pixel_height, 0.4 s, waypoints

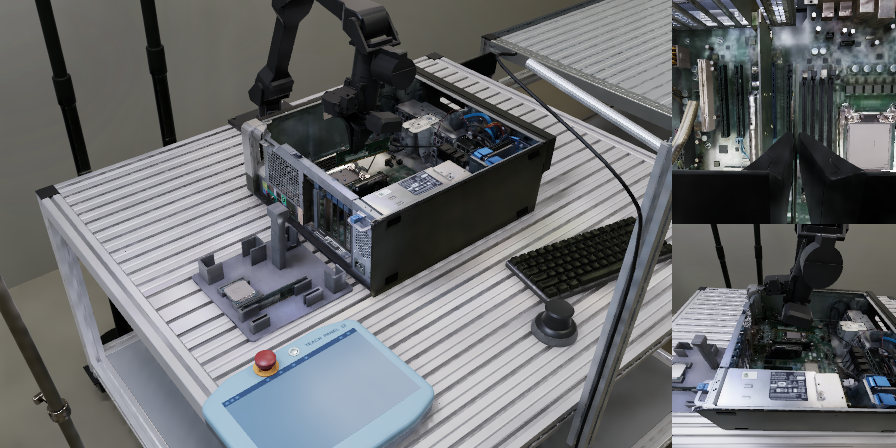R 38 720 1207, -14 97 -20, -58 9 81, 2. Camera 873, 0 60 80, 100 0 0

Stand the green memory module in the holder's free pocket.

R348129229480503480498
